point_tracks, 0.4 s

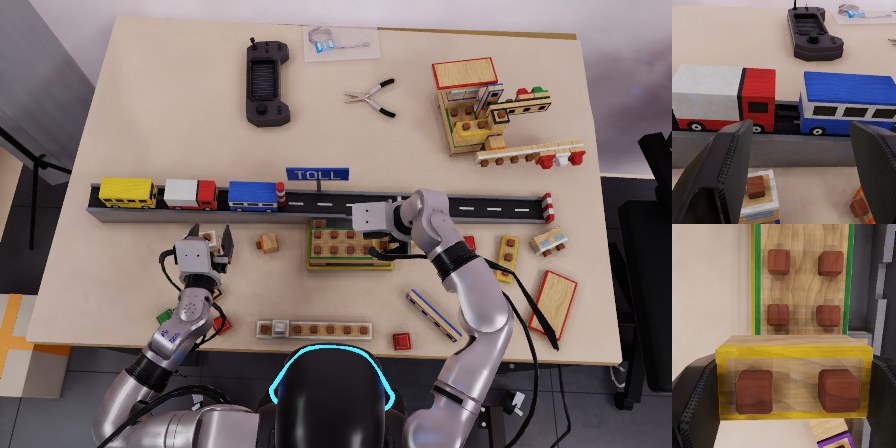R 83 31 921, -36 35 87, -1 -93 37, 63. L -224 11 891, 3 -82 58, 100 3 -1, 51. Camera 985, 0 -34 -94
0: (412.3, 217.4, 0.818)
1: (381.4, 261.7, 0.906)
2: (379.6, 219.9, 0.937)
10: (199.3, 289.3, 0.821)
11: (231.7, 230.6, 0.890)
12: (192.3, 229.5, 0.891)

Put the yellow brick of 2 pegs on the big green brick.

0: (413.2, 215.7, 0.820)
1: (382.7, 248.5, 0.918)
2: (382.0, 227.0, 0.933)
10: (199.3, 289.3, 0.821)
11: (231.6, 230.5, 0.890)
12: (192.2, 229.4, 0.891)
